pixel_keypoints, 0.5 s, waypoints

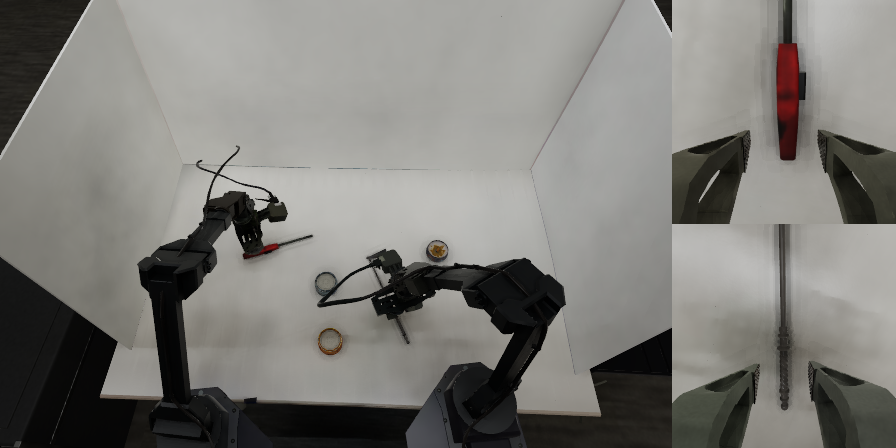R 161 225 1051, 1 53 85, 94 -29 17, 37. L -232 56 1162, 2 52 85, 33 80 -50, 48. Camera 1067, -2 -52 -85

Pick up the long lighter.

R568604500553635501571626499 L413509532423554531419528527
